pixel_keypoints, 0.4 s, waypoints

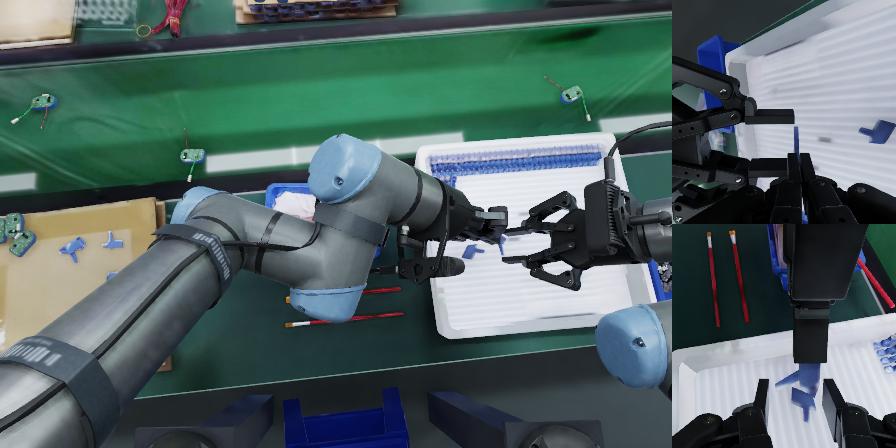R 267 34 621, -65 14 75, 11 -95 28, 38. L 234 18 612, 76 25 60, -64 15 75, 3. Camera 756, 1 -28 -96

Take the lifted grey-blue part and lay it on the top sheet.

R762519500674564499674504501 L526413341583450373594443377
